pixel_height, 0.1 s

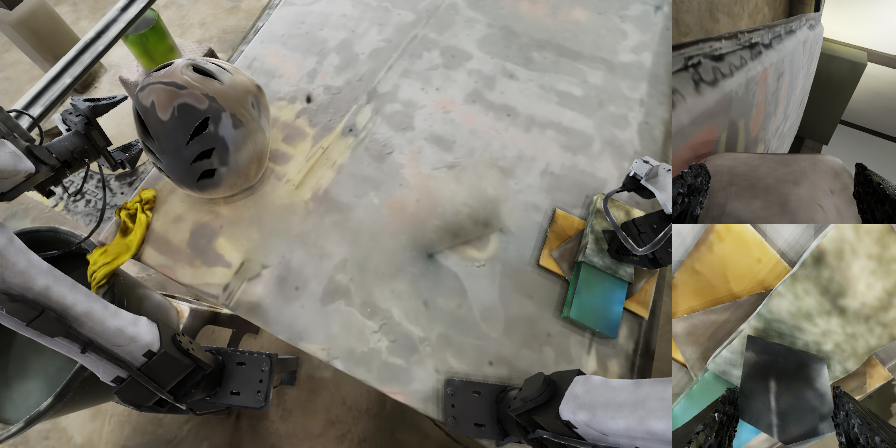R 411 494 148, -6 100 4, 96 4 28, 54. L -407 477 406, 54 29 79, -2 -93 36, 83. Camera 552, -6 93 37, 100 6 0

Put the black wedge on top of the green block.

R624249045503499503459 L133120075500500500499
